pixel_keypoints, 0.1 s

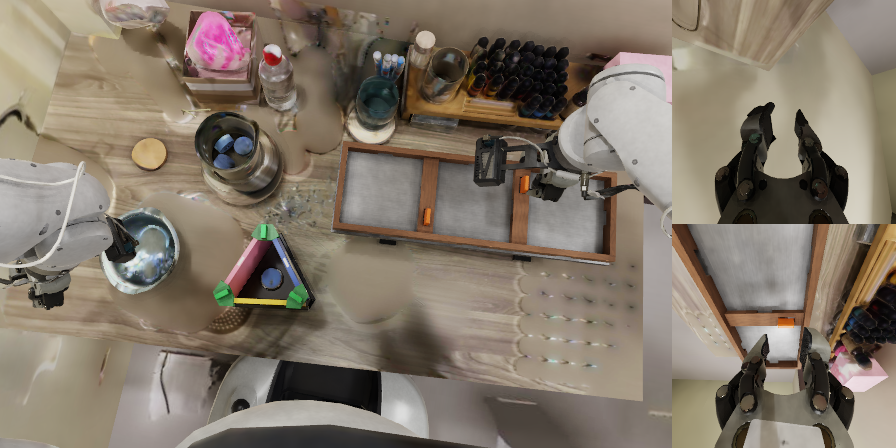R 319 -74 762, 0 18 98, 12 -98 18, 45. L -443 101 705, -55 45 70, 47 86 -18, 26. Camera 913, 0 -17 -99

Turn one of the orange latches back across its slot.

R731397512694459511696407509 L215553500210623499198579501
